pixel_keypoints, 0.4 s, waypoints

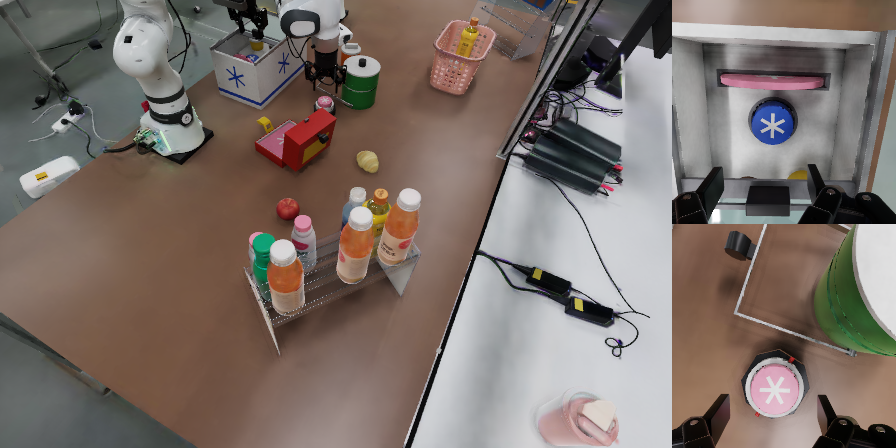R -37 -480 1309, -3 47 88, 99 12 -3, 74. L -296 -668 1293, 0 50 86, -92 -35 20, 72. Camera 877, 5 -59 -81

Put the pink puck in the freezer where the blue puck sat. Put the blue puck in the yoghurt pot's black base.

R490256500476296501504302500 L407171499404218499424228499
